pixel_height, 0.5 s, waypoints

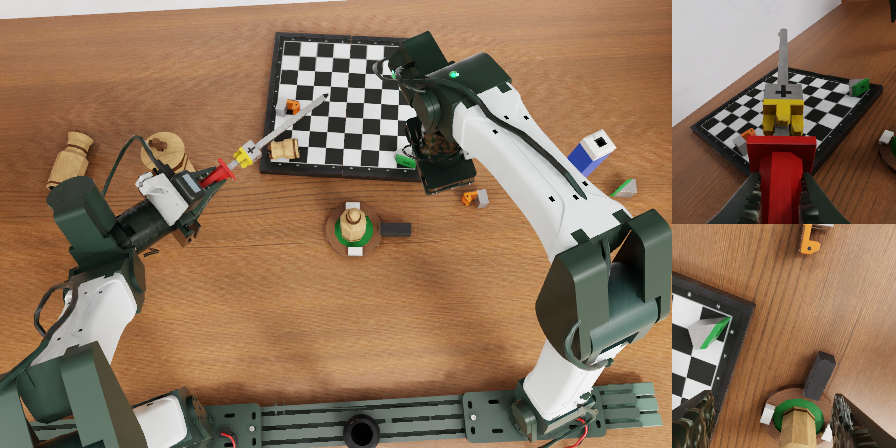R 134 747 344, 8 99 10, 27 8 -96, 55. L -182 724 319, 72 20 66, 62 26 -75, 20. Camera 895, -1 94 33, 100 1 0

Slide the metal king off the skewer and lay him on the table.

R392167170503484520501 L260198120502512506480
